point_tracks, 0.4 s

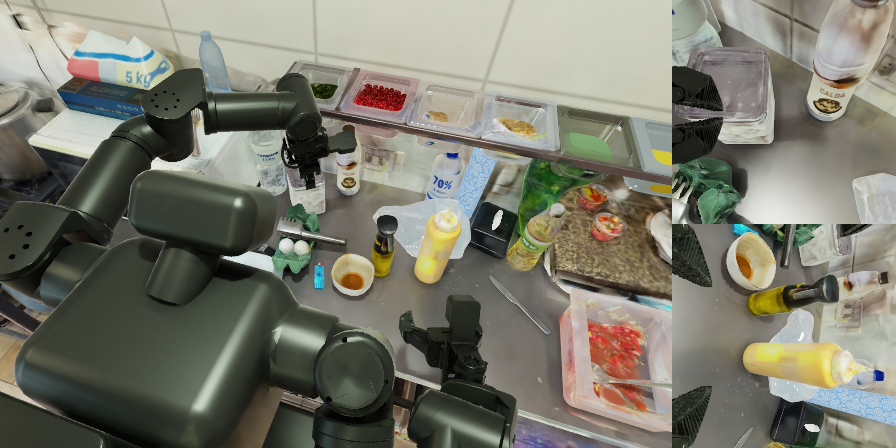R 209 188 833, 2 -28 96, 100 3 -1, 95. L -81 -125 1114, -4 27 96, 27 93 -25, 8. Camera 959, 0 -62 -78
0: (445.7, 341.2, 0.718)
1: (405.2, 309.0, 0.834)
2: (457.5, 310.6, 0.833)
10: (306.9, 164.2, 0.999)
11: (309.6, 185.9, 1.110)
12: (307.2, 177.2, 1.118)

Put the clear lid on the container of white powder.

10: (306.5, 169.1, 1.005)
11: (309.7, 187.4, 1.119)
12: (308.0, 181.2, 1.123)
